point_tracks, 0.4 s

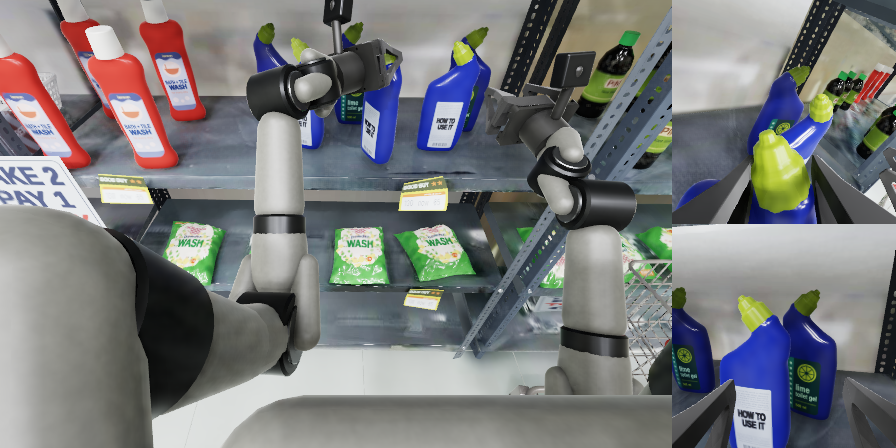R 290 -220 555, -18 -79 58, 98 -13 13, 67. L 89 -279 564, 72 -46 52, 65 18 -74, 36. Base. Camera 419, 0 -70 -71
0: (549.2, 138.5, 0.485)
1: (485.0, 94.7, 0.550)
2: (532.7, 90.4, 0.561)
10: (337.9, 76.1, 0.502)
11: (401.6, 56.8, 0.543)
12: (376.5, 62.7, 0.585)
base: (0.000, 0.000, 0.000)

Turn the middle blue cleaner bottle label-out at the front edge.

0: (549.2, 138.4, 0.485)
1: (485.0, 94.8, 0.550)
2: (532.7, 90.5, 0.561)
10: (328.5, 74.3, 0.513)
11: (392.9, 62.7, 0.554)
12: (385.4, 64.4, 0.571)
